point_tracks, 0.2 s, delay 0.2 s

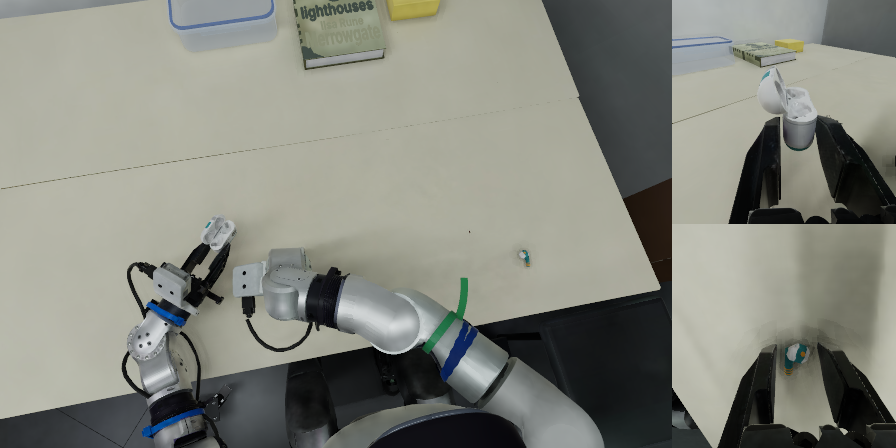R -70 108 741, -3 27 96, -7 -96 27, 27. L -188 35 692, 49 -82 31, 87 47 -14, 21. Camera 762, 1 -27 -96
0: (290.1, 275.3, 0.626)
1: (295.8, 300.2, 0.735)
2: (294.7, 272.9, 0.748)
10: (173.8, 311.1, 0.655)
11: (229.5, 251.6, 0.689)
12: (208.2, 239.5, 0.695)

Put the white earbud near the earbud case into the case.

0: (291.5, 274.3, 0.628)
1: (297.5, 293.5, 0.740)
2: (296.9, 276.2, 0.748)
10: (173.8, 311.1, 0.655)
11: (224.0, 248.4, 0.691)
12: (213.6, 242.5, 0.693)
